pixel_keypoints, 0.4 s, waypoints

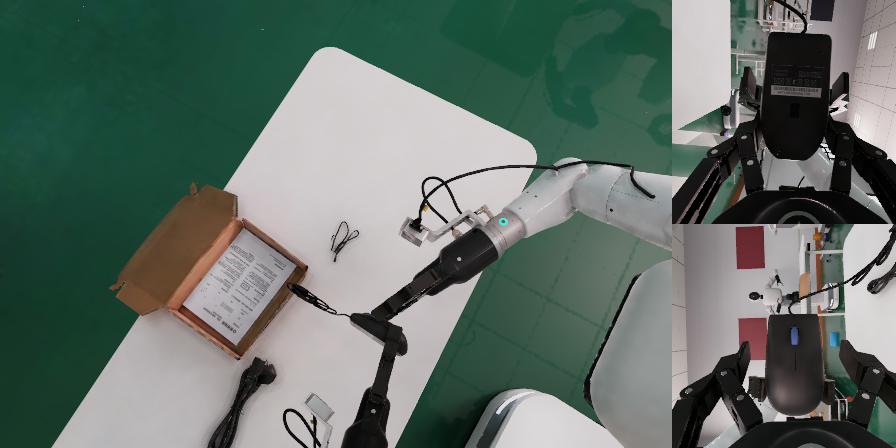R 61 160 911, -83 54 -16, 1 30 95, 87. L 96 180 904, 29 -90 32, -6 -35 -94, 59. Camera 1191, 0 -29 -96

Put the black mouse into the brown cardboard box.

R593588499535644527533652473 L538773500559660522558666479
